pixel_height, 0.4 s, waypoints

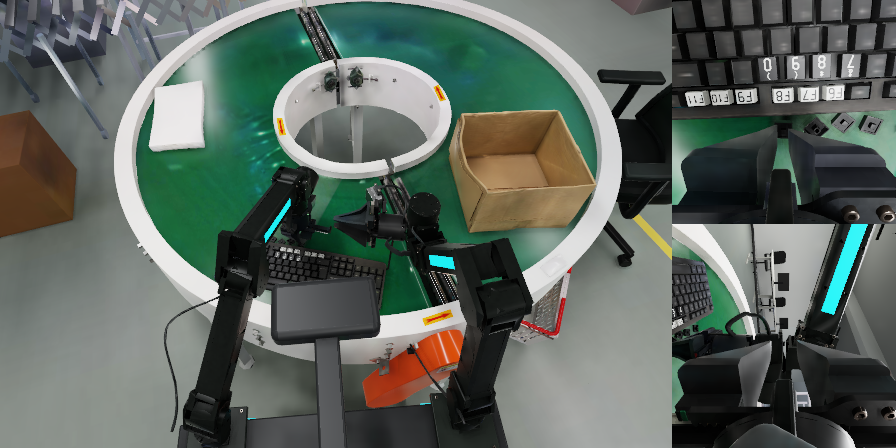R -14 741 516, -99 0 14, 0 -100 0, 24. L -122 939 597, -1 100 0, -97 -1 25, 8. Camera 961, -2 82 57, 100 3 0

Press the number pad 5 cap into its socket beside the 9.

R339222220500500500501 L301241019500500500499
